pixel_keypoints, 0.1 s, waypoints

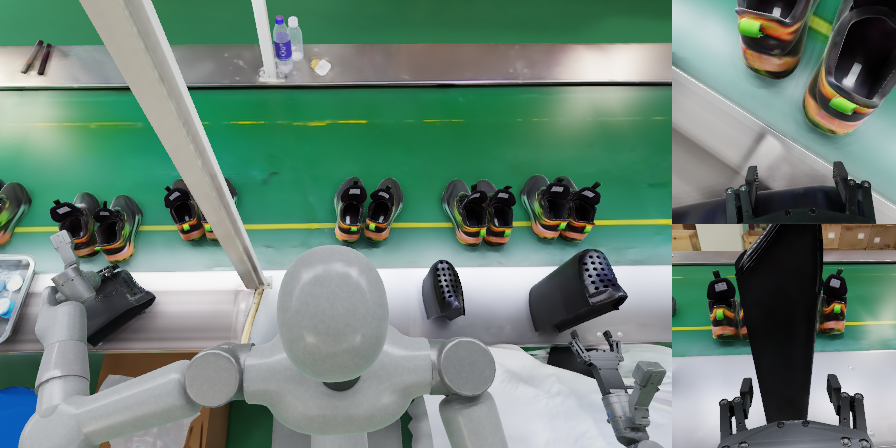R 608 269 942, 3 -76 65, 100 0 -5, 69. L -694 151 1169, -33 1 94, 81 -52 28, 70. Camera 1185, 1 -47 -88

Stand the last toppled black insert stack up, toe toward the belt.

R775746499734668499775669499 L261592495291571496261590502
